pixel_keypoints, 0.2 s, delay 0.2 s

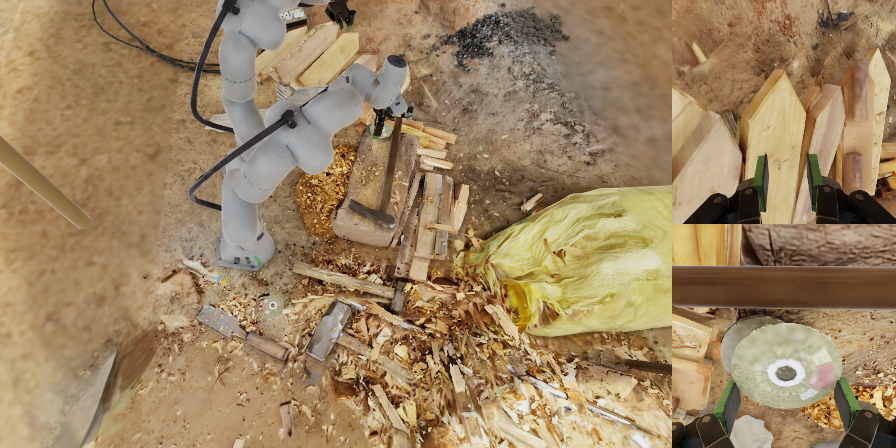R 159 -373 1698, -11 46 88, -14 87 -47, 85. L 41 -827 1810, 29 35 89, 84 35 -41, 37. Camera 1524, 0 -45 -89

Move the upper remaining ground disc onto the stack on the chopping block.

R546327515540343512538371517 L502173500514209501505206499
